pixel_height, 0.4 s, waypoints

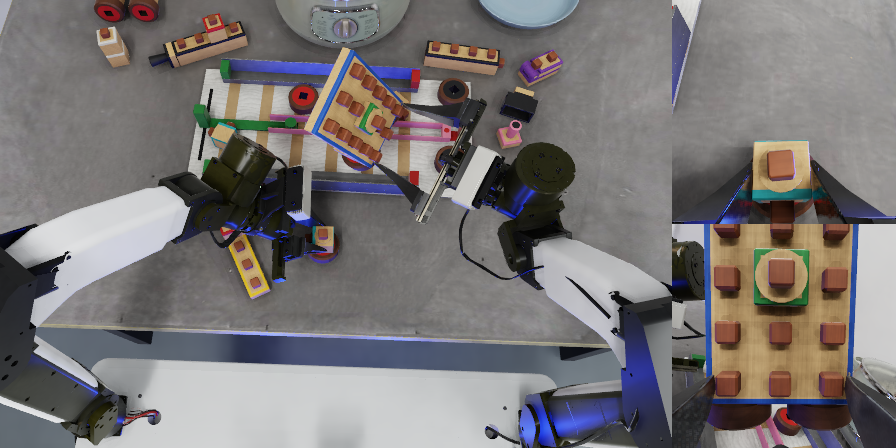R 71 595 342, -88 1 48, 44 -39 81, 77. L -31 745 259, 67 74 -3, -1 -3 -100, 31. Camera 795, -1 94 35, 100 1 0

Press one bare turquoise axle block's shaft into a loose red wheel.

R396138200500500500459 L323238047502502496469
